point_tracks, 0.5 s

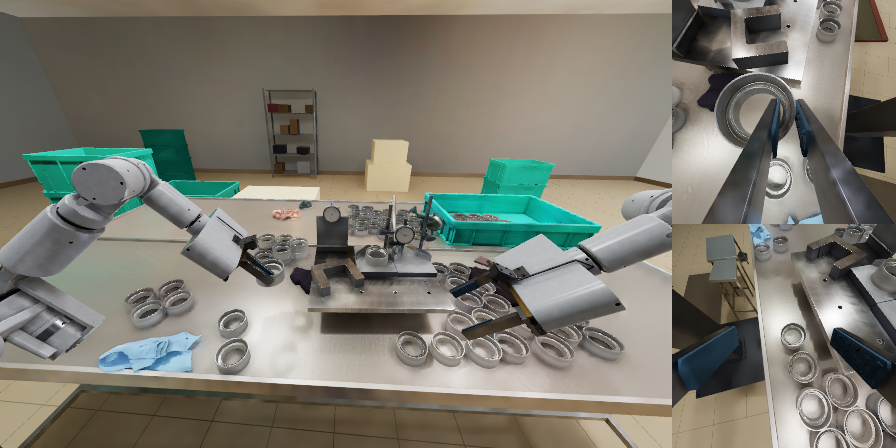R 243 163 427, -69 56 45, 24 -41 88, 94. L -162 124 533, 60 66 46, 20 43 -88, 14. Base. Camera 512, 1 -90 -43
0: (533.4, 282.0, 0.373)
1: (473.1, 335.6, 0.377)
2: (457.4, 290.1, 0.477)
10: (225.9, 245.3, 0.479)
11: (267.0, 281.2, 0.518)
12: (268.0, 272.2, 0.548)
base: (0.000, 0.000, 0.000)

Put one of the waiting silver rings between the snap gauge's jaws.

0: (533.4, 281.9, 0.372)
1: (473.2, 335.5, 0.377)
2: (457.5, 290.0, 0.477)
10: (274.5, 246.6, 0.492)
11: (311.0, 279.0, 0.539)
12: (309.9, 273.9, 0.556)
base: (0.000, 0.000, 0.003)
